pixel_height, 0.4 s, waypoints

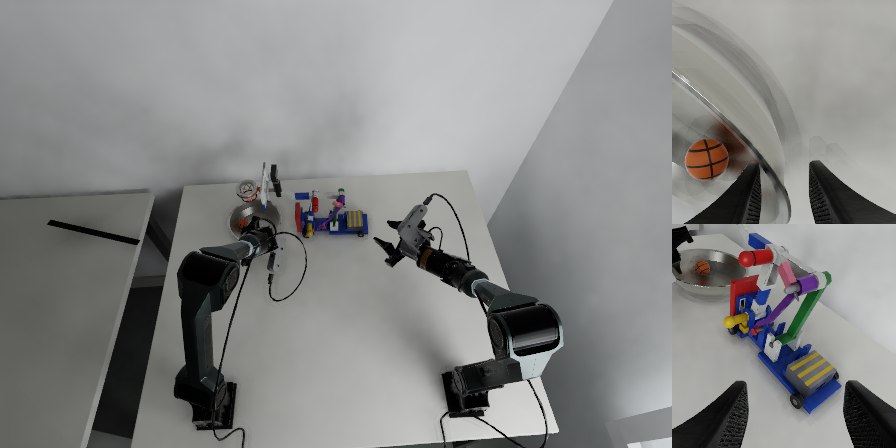R 128 849 554, -64 39 66, 64 -22 74, 56. L -280 989 618, -39 80 46, -20 41 -89, 30. Camera 1029, 0 82 57, 100 1 0

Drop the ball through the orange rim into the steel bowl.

R386233180500500500501 L241234095514484483513
